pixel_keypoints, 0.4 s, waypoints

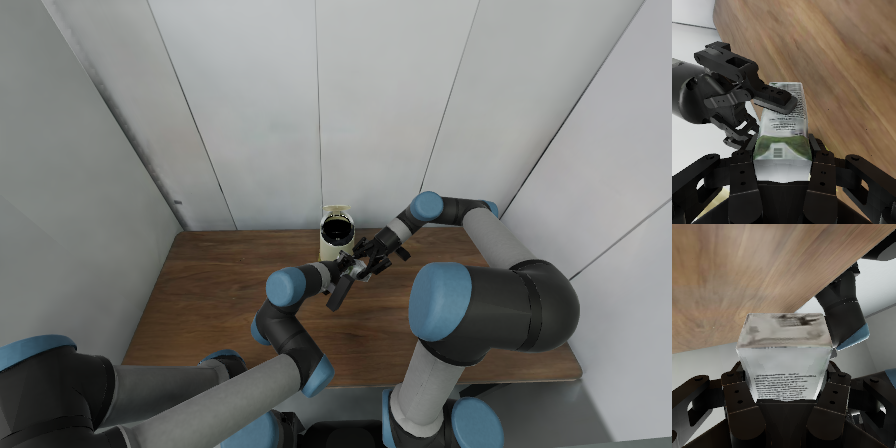R 60 135 870, -76 65 -7, 46 46 -76, 55. L 33 133 842, 50 1 87, -44 86 25, 39. Camera 926, 1 -65 -76

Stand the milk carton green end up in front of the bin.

R562511503524536514543563492 L490575503507578503515558506
